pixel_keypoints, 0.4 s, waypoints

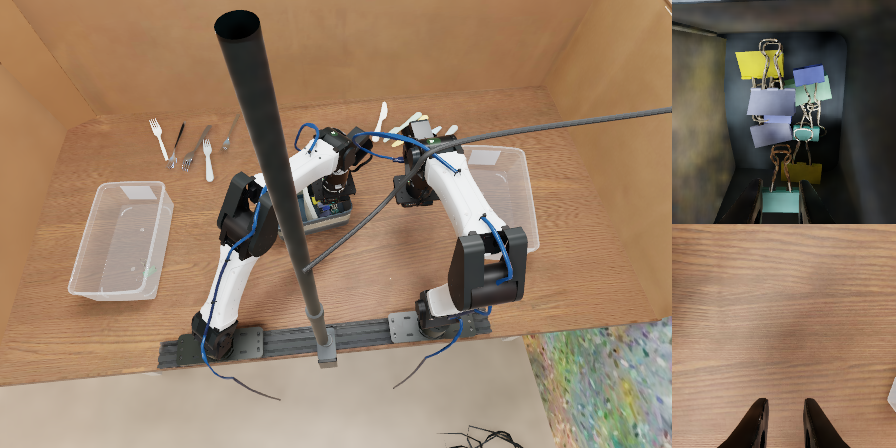R 181 -54 926, 1 32 95, 99 -10 2, 19. L -14 -63 1017, -9 37 92, 97 -19 17, 19. Camera 965, -2 -46 -89

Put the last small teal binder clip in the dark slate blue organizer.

R585435500566468500585465500 L498443533497473528486476527
